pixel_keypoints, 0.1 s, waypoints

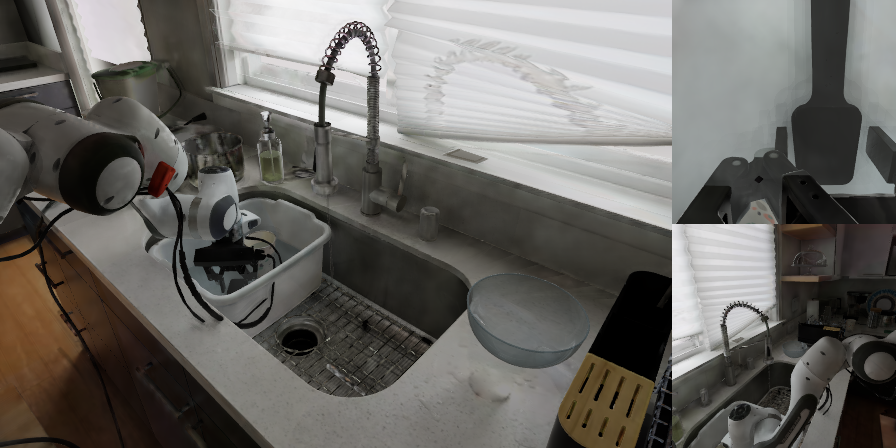R -264 168 1156, 2 85 52, -100 4 -1, 56. Camera 549, -2 -85 -52

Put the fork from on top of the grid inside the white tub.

R393529488415585489383588489
